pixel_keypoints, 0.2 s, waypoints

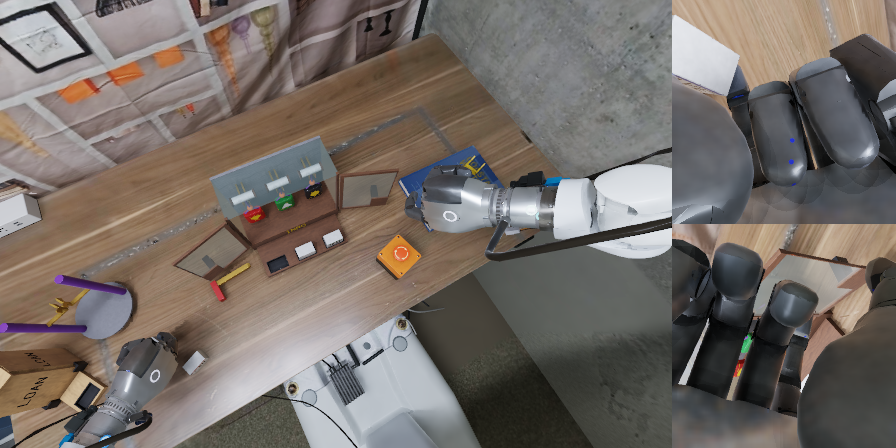R 177 -58 575, 0 -48 88, 100 1 0, 42, tips -53 -133 240, -51 -187 240, -11 -127 172, 11 -127 167, 23 -134 139. L -398 264 654, -70 -21 68, 52 -80 30, 41, tips -75 140 220, -76 195 222, -32 148 128, -13 151 125, 2 166 111. Camera 776, 0 -33 -94

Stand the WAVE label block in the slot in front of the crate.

R614499500577452500613454499t500500500i500501500 L313749489299695479292709498t500500500
